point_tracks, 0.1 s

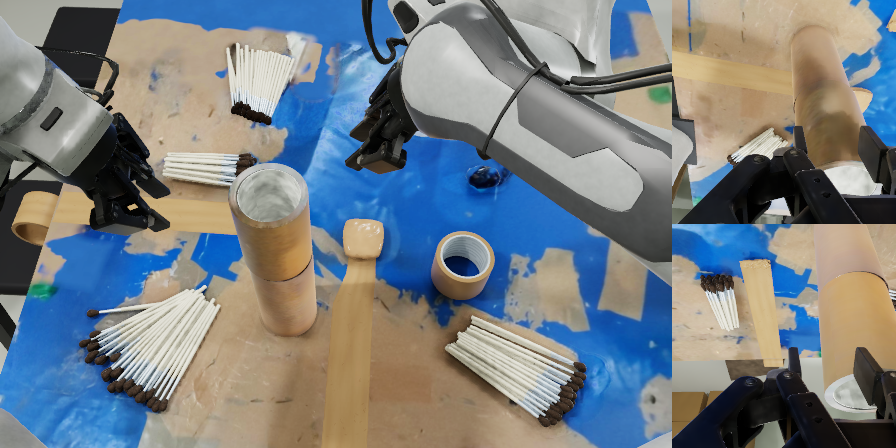R 28 -93 753, -50 36 79, -14 86 -48, 40. L -201 -19 695, 36 44 83, -13 -85 51, 41. Camera 993, 0 -51 -86
0: (417.7, 96.8, 0.658)
1: (361.7, 128.5, 0.768)
2: (355.4, 168.4, 0.739)
10: (83.2, 149.5, 0.596)
11: (157.9, 184.6, 0.711)
12: (156.8, 230.0, 0.680)

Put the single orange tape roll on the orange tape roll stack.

0: (439.7, 122.8, 0.677)
1: (389.1, 153.5, 0.790)
2: (381.2, 191.7, 0.760)
10: (57.5, 146.5, 0.604)
11: (137.4, 183.3, 0.716)
12: (132.6, 228.0, 0.686)
